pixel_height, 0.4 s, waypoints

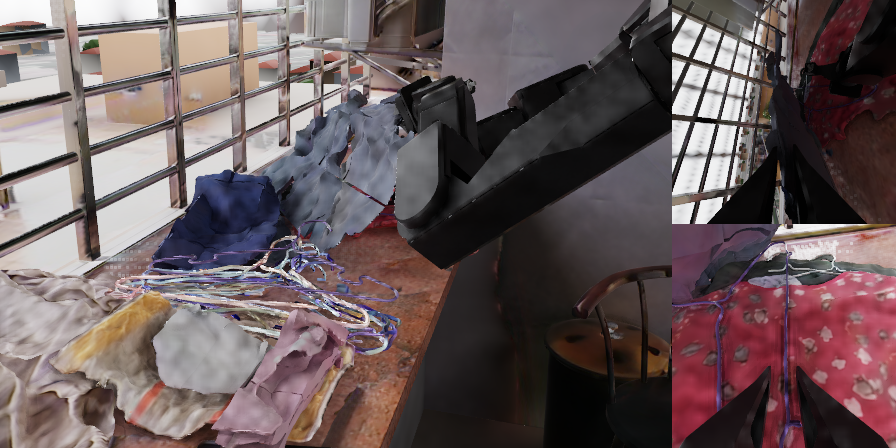R 122 455 1505, -57 63 53, 69 1 73, 29. L 120 234 1295, -40 31 86, 43 90 -12, 17. Camera 492, 0 32 95, 100 0 0

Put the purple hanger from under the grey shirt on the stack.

R394208018500500498502 L401117258500500500483
